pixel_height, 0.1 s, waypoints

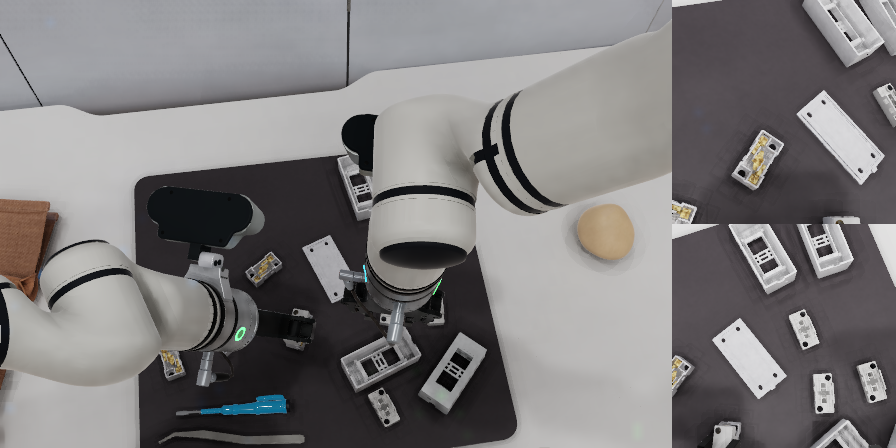R 52 680 254, 2 99 14, 99 0 -16, 33. L -45 756 265, 34 90 26, 92 -27 -27, 20. Camera 789, 0 89 46, 100 0 0

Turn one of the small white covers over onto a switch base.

R389311109500500500499 L295327032500500498480
